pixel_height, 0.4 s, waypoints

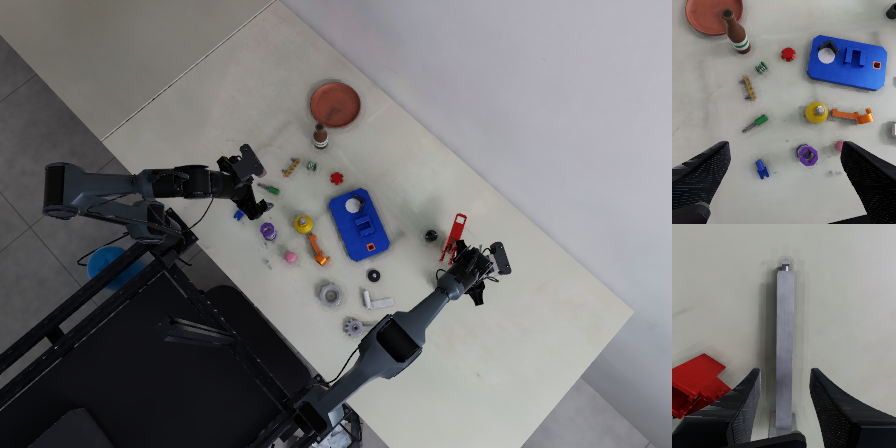R 336 1273 216, 19 98 4, 23 0 -97, 44. L -191 1115 397, 40 88 25, 54 -1 -84, 100. Camera 1337, 0 96 27, 100 0 0

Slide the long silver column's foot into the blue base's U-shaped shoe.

R467277060500500500500 L257189223500500500500
